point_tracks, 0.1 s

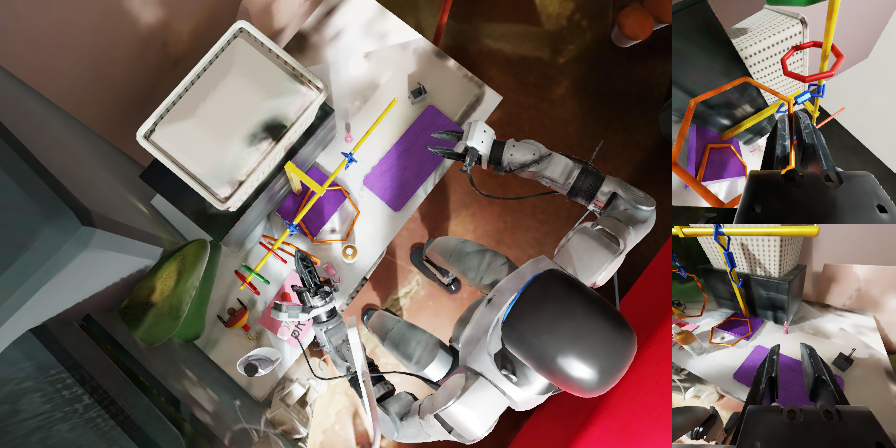R 189 -157 1056, -91 -23 35, 29 -95 14, 20. L -66 55 1010, -35 -91 -22, 50 2 -87, 6. Camera 1170, 0 -14 -99
0: (498.3, 153.5, 1.013)
1: (432.1, 151.9, 1.053)
2: (437.7, 132.4, 1.058)
10: (323.2, 311.2, 1.037)
11: (303.2, 254.4, 0.999)
12: (297.0, 253.4, 1.021)

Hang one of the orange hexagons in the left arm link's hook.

0: (498.3, 153.6, 1.013)
1: (432.1, 151.8, 1.053)
2: (437.6, 132.6, 1.058)
10: (320.2, 308.8, 1.038)
11: (299.0, 252.6, 1.000)
12: (294.6, 251.4, 1.018)
